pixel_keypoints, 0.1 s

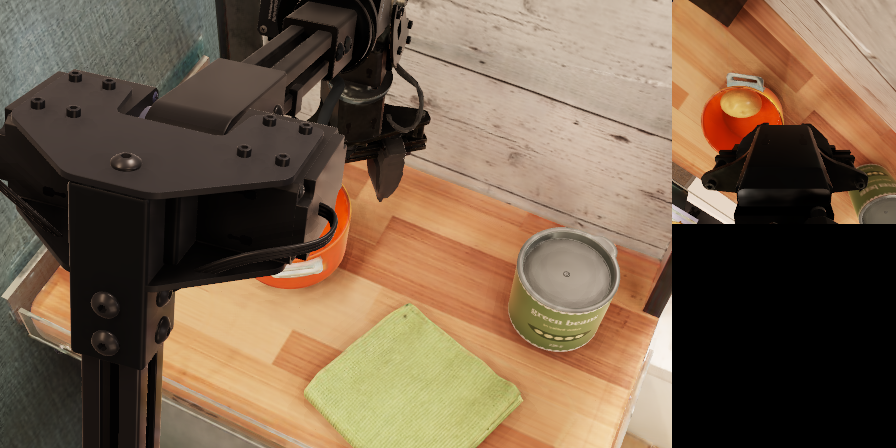R 10 -29 677, -4 60 80, 97 -18 19, 29. Camera 595, 0 -58 -81

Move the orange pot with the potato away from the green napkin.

R517234492470438495547417496
